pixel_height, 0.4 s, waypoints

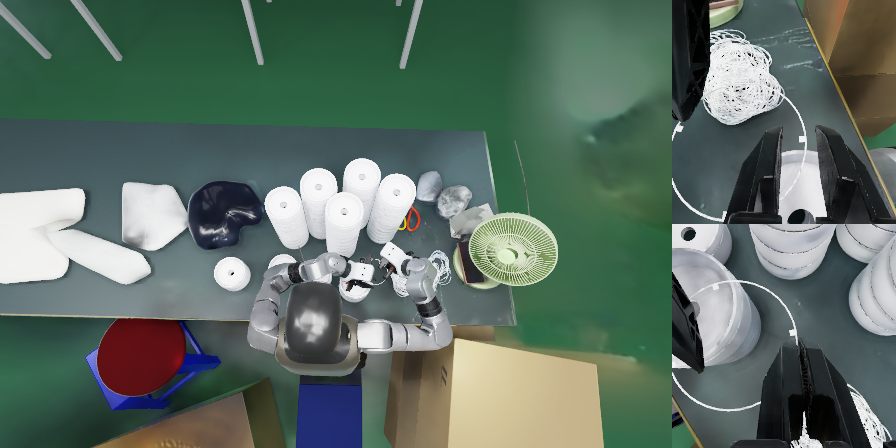R 165 1006 243, -49 80 34, 59 2 81, 1. L 129 1009 175, 77 58 -24, -29 -1 -96, 19. Camera 1155, 1 94 35, 100 -1 0

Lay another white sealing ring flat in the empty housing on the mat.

R384262150500501499499 L374284144500501499481
